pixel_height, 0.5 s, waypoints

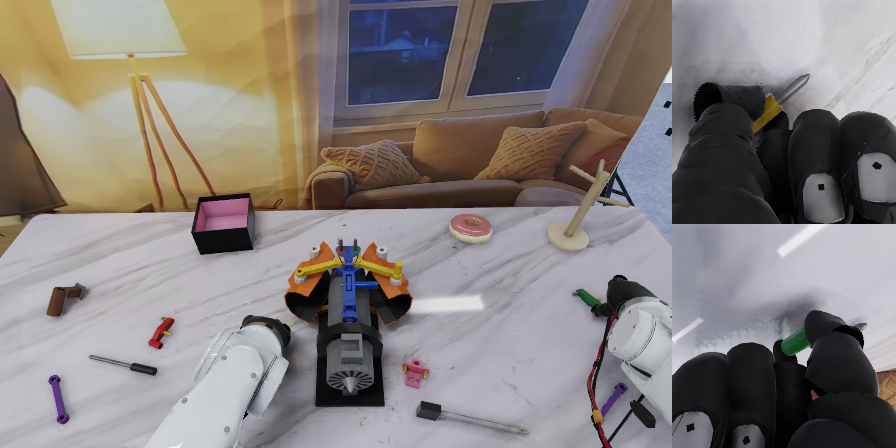R 532 684 449, -16 91 38, -92 0 -39, 21, tips -54 -113 190, -42 -143 198, -50 -116 104, -25 -109 113, -14 -106 108. L -138 695 350, 2 100 -5, -23 5 97, 11, tips -14 126 204, -5 133 200, -23 116 122, -2 109 119, 11 106 111. Camera 703, -1 70 71, 100 2 0

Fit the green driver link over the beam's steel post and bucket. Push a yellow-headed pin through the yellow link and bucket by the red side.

R612279128507460522479r500500500 L268326102527513463489
